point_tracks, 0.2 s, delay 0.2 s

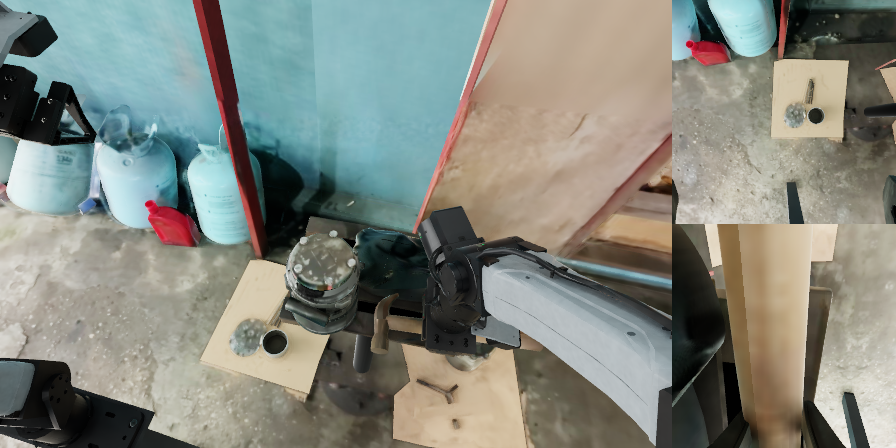R 157 164 611, 0 48 88, -13 87 -48, 23. L -345 -118 470, 12 15 98, 97 20 -15, 98. Camera 628, 0 -57 -82
0: (457.4, 306.0, 0.506)
1: (436.8, 315.3, 0.621)
2: (436.5, 343.0, 0.601)
10: (-64.1, 73.3, 0.352)
11: (91.3, 134.3, 0.461)
12: (6.7, 118.1, 0.479)

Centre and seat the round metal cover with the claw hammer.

0: (457.3, 308.7, 0.508)
1: (437.6, 326.0, 0.617)
2: (437.6, 338.7, 0.608)
10: (-64.3, 73.1, 0.352)
11: (91.2, 134.2, 0.461)
12: (6.6, 118.0, 0.479)
